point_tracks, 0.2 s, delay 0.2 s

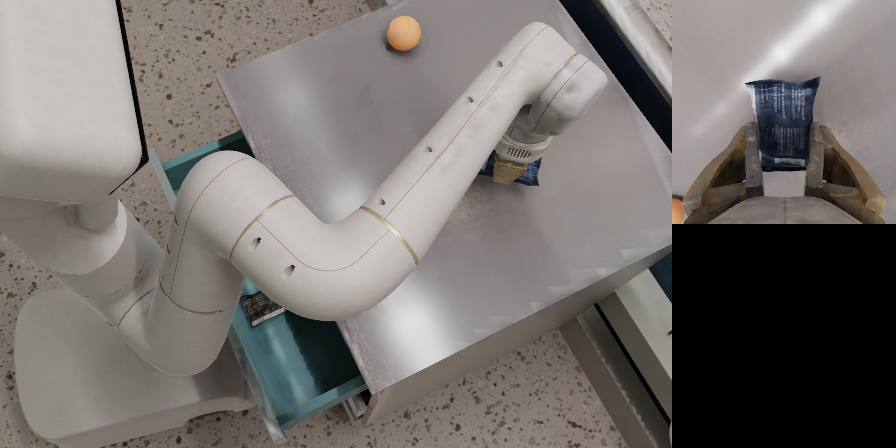R 263 -96 1041, 6 30 95, -25 93 -28, 48. Camera 1003, 0 -35 -94
0: (522.5, 127.6, 0.927)
1: (510.3, 141.9, 1.051)
2: (502.3, 181.8, 1.032)

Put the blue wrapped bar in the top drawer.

0: (516.6, 150.0, 0.912)
1: (500.5, 172.6, 1.031)
2: (498.1, 187.9, 1.024)
